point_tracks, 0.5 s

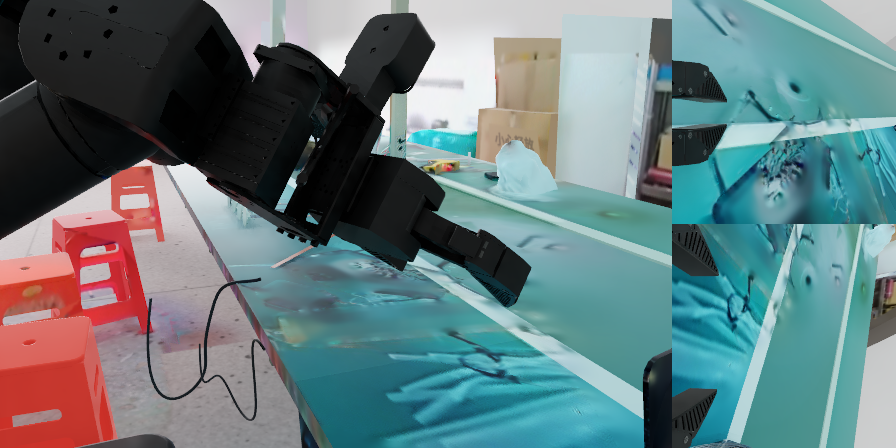R 114 51 530, 59 44 68, 67 20 -71, 108. L 95 -41 1153, 56 73 -38, -83 54 -18, 24. Camera 340, 0 -97 -26
0: (393.9, 220.6, 0.448)
1: (409.4, 263.3, 0.575)
2: (529.1, 302.2, 0.484)
10: (350.1, 159.6, 1.199)
11: (376.2, 208.6, 1.149)
12: (394.5, 196.6, 1.157)

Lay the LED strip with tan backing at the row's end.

10: (344.3, 152.6, 1.196)
11: (342.6, 213.4, 1.198)
12: (361.5, 209.9, 1.176)
